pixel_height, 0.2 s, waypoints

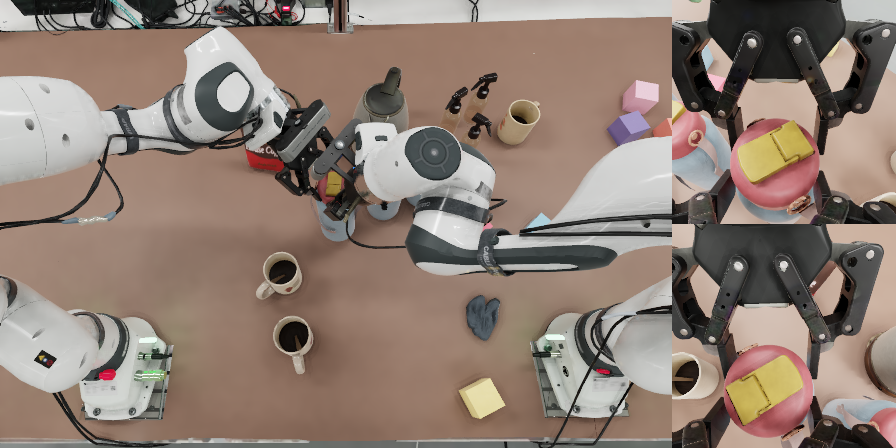R -3 771 363, -34 90 26, 59 -1 80, 65. L -34 775 386, 54 75 -37, -59 2 -81, 65. Camera 1036, -2 93 36, 100 2 0

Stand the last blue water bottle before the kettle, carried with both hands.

R338171275497500499460 L328166271500501503461
